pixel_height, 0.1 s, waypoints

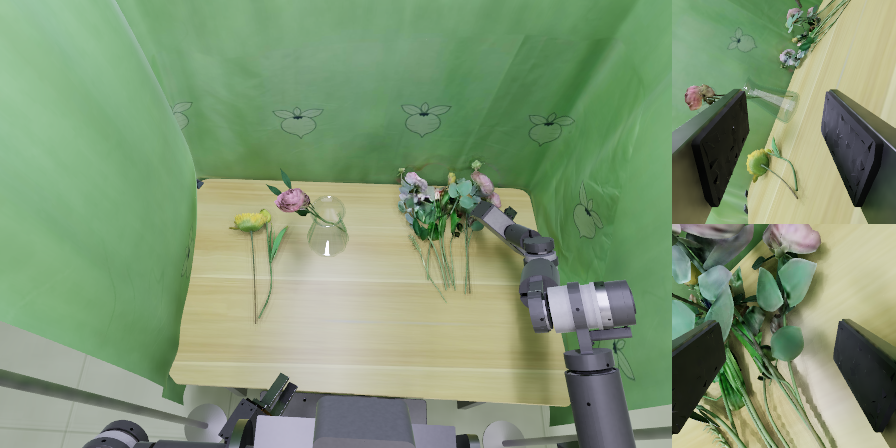R 415 1148 557, -2 82 57, 78 37 -51, 61. L -97 1121 140, 51 7 85, 34 90 -28, 39. Camera 1246, 1 90 43, 100 -1 0

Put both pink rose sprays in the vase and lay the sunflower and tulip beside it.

R490220100501503502499 L286385125500500500500
